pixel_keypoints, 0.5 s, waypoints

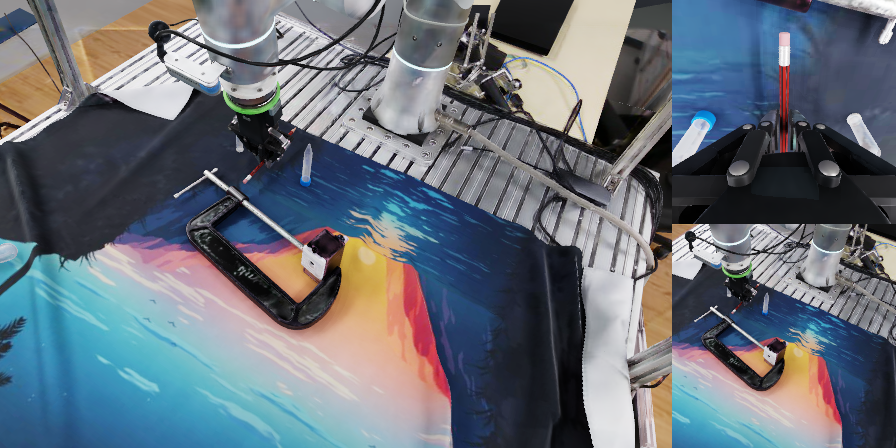R -138 -126 910, -2 45 90, -87 -45 21, 7. Camera 695, 12 -60 -79

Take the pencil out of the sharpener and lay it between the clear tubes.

R422355513435415513427408511
